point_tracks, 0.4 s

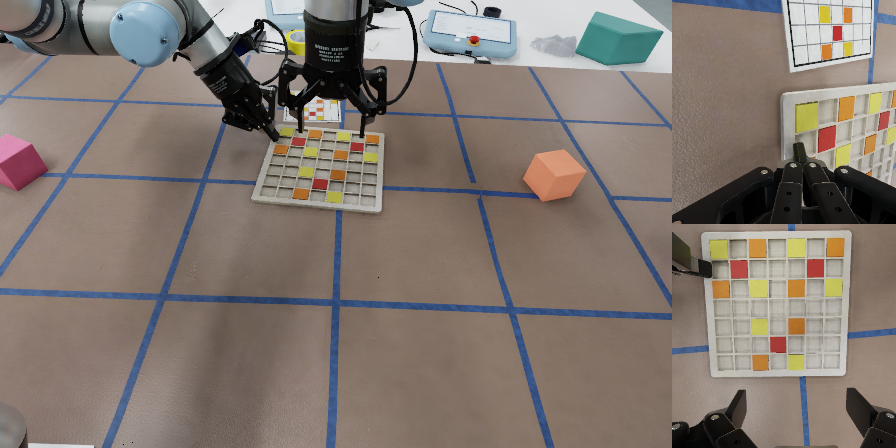R -7 -137 612, -4 66 75, 99 10 -4, 87. L -122 -175 793, 51 61 60, 85 -28 -45, 0. Camera 500, 3 -67 -75
0: (334.2, 55.1, 0.523)
1: (296.3, 129.6, 0.614)
2: (367.2, 136.1, 0.610)
10: (232.4, 83.9, 0.721)
11: (277.6, 132.3, 0.789)
12: (269.6, 136.2, 0.798)

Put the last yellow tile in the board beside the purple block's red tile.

0: (334.2, 55.0, 0.523)
1: (296.2, 129.6, 0.614)
2: (367.2, 136.0, 0.610)
10: (206.6, 50.3, 0.671)
11: (265.7, 100.8, 0.729)
12: (240.4, 114.1, 0.756)
